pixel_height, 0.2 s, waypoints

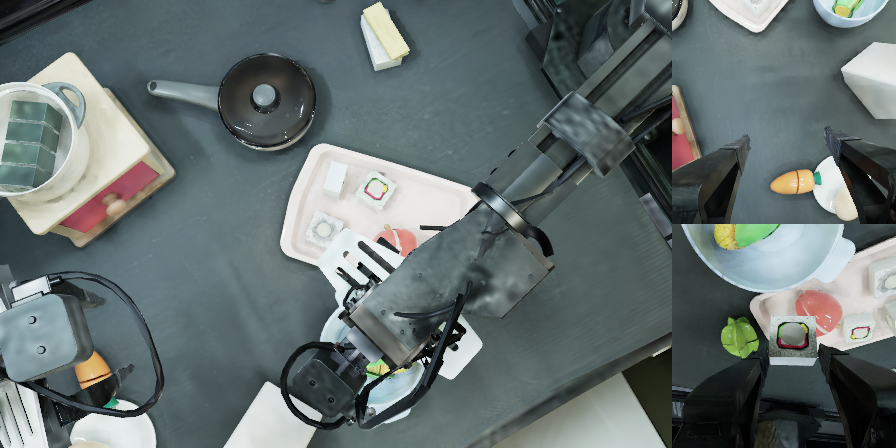R 74 598 43, 17 97 16, -74 1 67, 36. L -207 544 -8, 49 84 22, 40 0 -92, 59. Camera 723, 0 98 17, 100 0 0

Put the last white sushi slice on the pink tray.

R443211105511469493464 L106337178500500500500
